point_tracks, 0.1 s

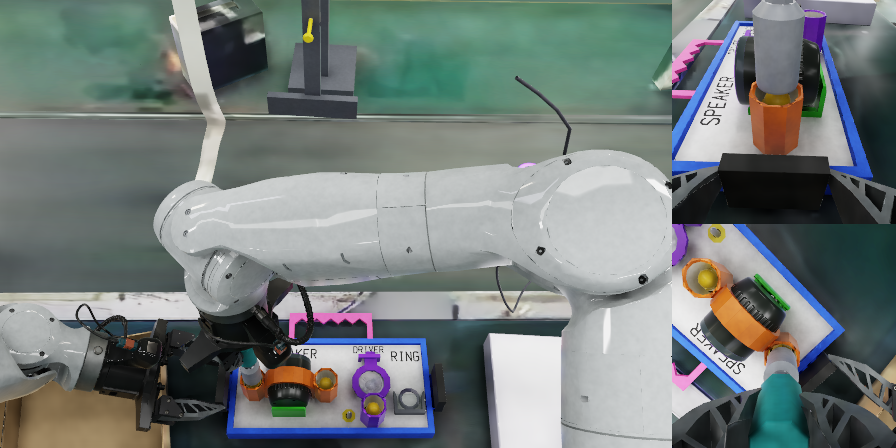R -114 157 747, -1 58 81, -72 56 -41, 24. L -166 225 838, 86 30 42, 1 81 -58, 56. Camera 855, 1 -58 -81
0: (232.4, 304.6, 0.649)
1: (258.4, 338.9, 0.756)
2: (230.7, 361.7, 0.738)
10: (130.7, 368.4, 0.788)
11: (213.8, 412.2, 0.816)
12: (219.8, 359.4, 0.860)

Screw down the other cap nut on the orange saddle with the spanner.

0: (232.5, 305.4, 0.651)
1: (257.5, 340.4, 0.757)
2: (232.3, 361.4, 0.740)
10: (130.7, 368.2, 0.788)
11: (215.5, 397.1, 0.828)
12: (218.2, 373.2, 0.848)
